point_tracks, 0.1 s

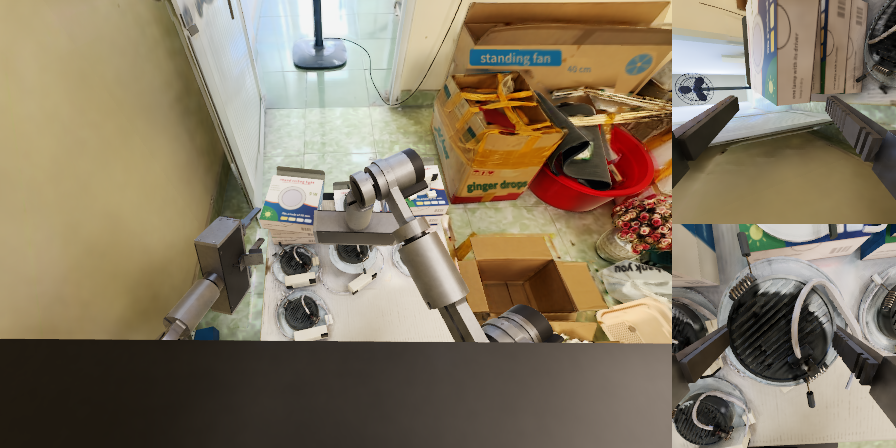R 41 55 747, 1 34 94, 100 3 -2, 74. L -168 7 687, 23 -52 82, -3 84 54, 71. Base. Head 0 57. Camera 740, -1 -54 -84
0: (356.0, 231.1, 0.634)
1: (333.3, 247.1, 0.748)
2: (373.8, 248.3, 0.745)
10: (229.9, 261.8, 0.588)
11: (259.9, 244.5, 0.711)
12: (255.7, 209.1, 0.662)
base: (0.000, 0.000, 0.000)
head: (0.000, 0.998)

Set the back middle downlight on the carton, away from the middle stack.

0: (355.9, 231.2, 0.634)
1: (342.0, 247.4, 0.747)
2: (365.0, 248.1, 0.746)
10: (229.9, 261.8, 0.588)
11: (260.0, 244.2, 0.711)
12: (255.7, 209.2, 0.662)
head: (0.000, 0.997)
